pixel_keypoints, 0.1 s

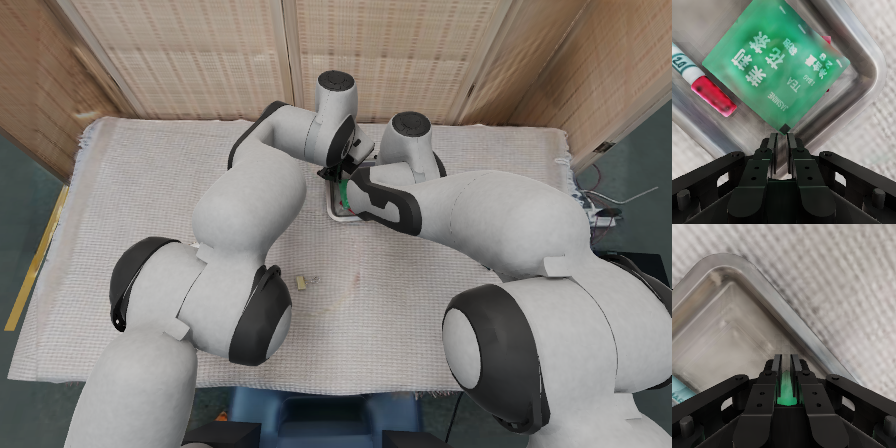R 121 -56 945, -4 38 93, -62 71 -32, 9. L 1 -132 973, 0 42 91, -63 71 -33, 9. Camera 889, 2 -38 -92

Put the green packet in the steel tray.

R554435502550457506539476500 L503387508498436504510418510
